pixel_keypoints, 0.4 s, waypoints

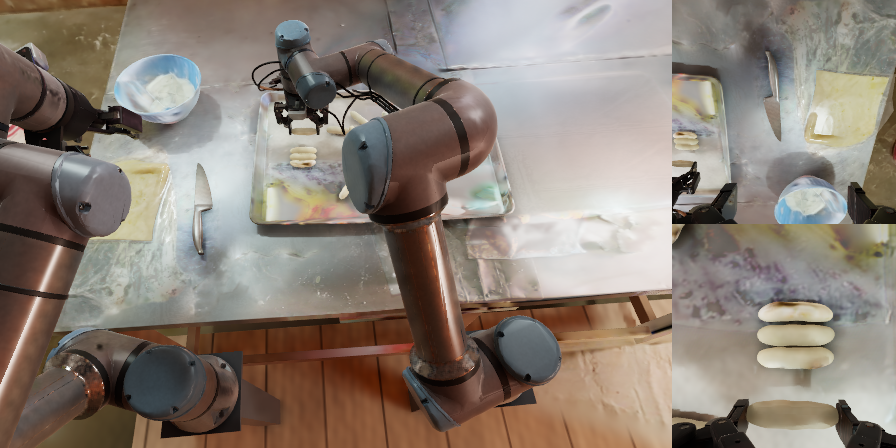R -89 -262 1133, 1 46 89, -100 -1 2, 72. L -383 -151 677, -5 2 100, -100 5 -5, 87. Camera 927, -1 -47 -88

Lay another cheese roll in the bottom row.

R463316505477361505457362504 L230335500240368500309364500
